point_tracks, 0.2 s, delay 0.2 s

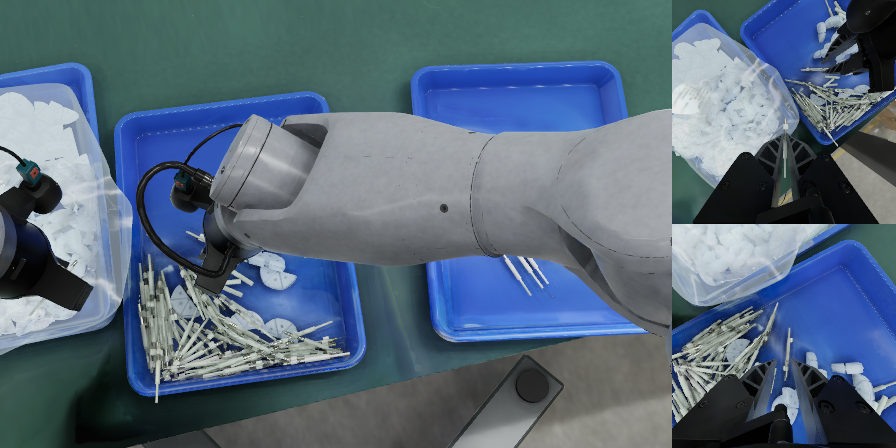R -125 22 903, -32 22 92, 38 -86 33, 18. L -265 54 786, 8 22 97, 88 44 -17, 3. Camera 887, 0 -36 -93
0: (244.5, 220.2, 0.792)
1: (213.1, 260.1, 0.896)
2: (228.0, 229.5, 0.909)
10: (-7.2, 259.0, 0.670)
11: (64.2, 287.1, 0.784)
12: (44.0, 276.0, 0.788)

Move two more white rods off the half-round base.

0: (263.0, 252.4, 0.751)
1: (227.2, 287.5, 0.857)
2: (245.5, 255.8, 0.869)
10: (-7.1, 259.0, 0.670)
11: (63.0, 286.4, 0.785)
12: (45.6, 276.8, 0.788)
